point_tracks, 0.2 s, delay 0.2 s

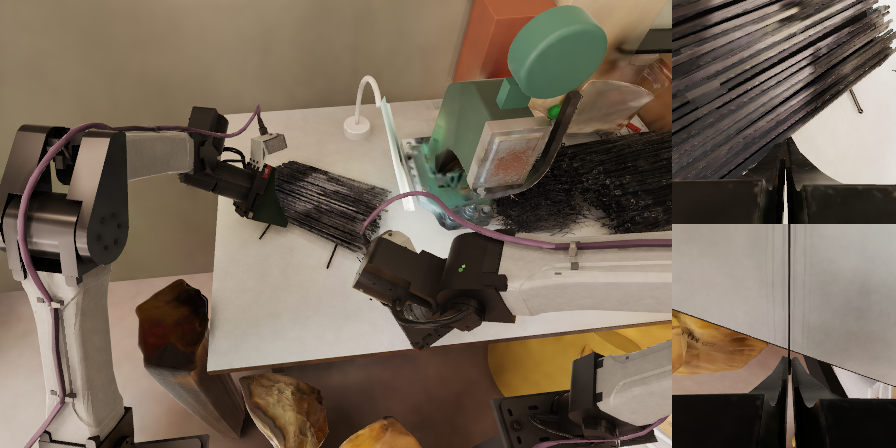R 122 157 628, -9 23 97, 84 -51 20, 3. L -101 -9 779, 81 27 53, 47 26 -85, 0. Camera 658, 0 -57 -82
0: (444.0, 328.7, 0.512)
1: (410.7, 332.2, 0.625)
2: (422.8, 323.7, 0.630)
10: (221.4, 200.1, 0.716)
11: (284.2, 220.5, 0.771)
12: (280.4, 217.8, 0.788)

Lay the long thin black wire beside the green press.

0: (491.1, 313.9, 0.519)
1: (441.1, 324.6, 0.627)
2: (448.3, 314.5, 0.634)
10: (221.4, 200.1, 0.716)
11: (284.2, 220.6, 0.771)
12: (280.4, 217.9, 0.787)
